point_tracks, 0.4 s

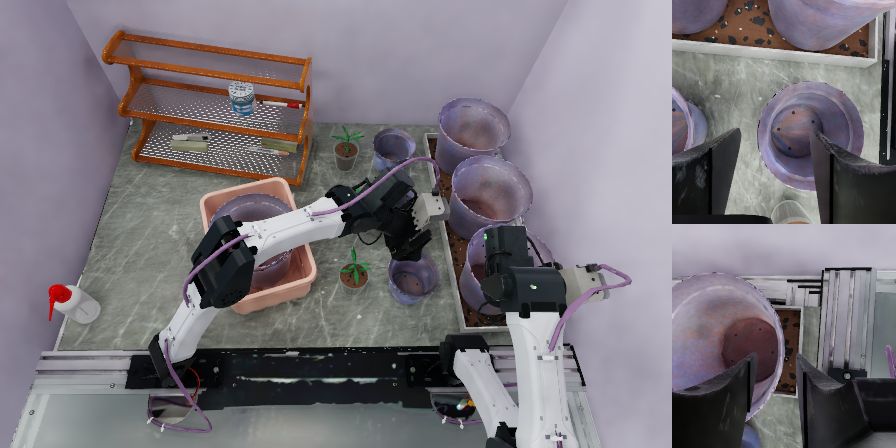R 384 141 779, 78 15 61, 10 93 -35, 34. L 177 49 919, 78 32 54, 9 80 -59, 59. Camera 950, 4 -51 -86
0: (502.8, 294.9, 0.706)
1: (532.1, 283.7, 0.788)
2: (539.7, 311.5, 0.770)
10: (376.0, 229.3, 0.854)
11: (418.0, 260.6, 0.895)
12: (410.9, 231.5, 0.942)

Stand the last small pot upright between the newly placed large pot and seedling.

0: (502.7, 294.9, 0.706)
1: (531.9, 283.6, 0.789)
2: (539.5, 311.5, 0.770)
10: (374.3, 222.5, 0.834)
11: (418.6, 253.5, 0.875)
12: (411.6, 223.2, 0.920)
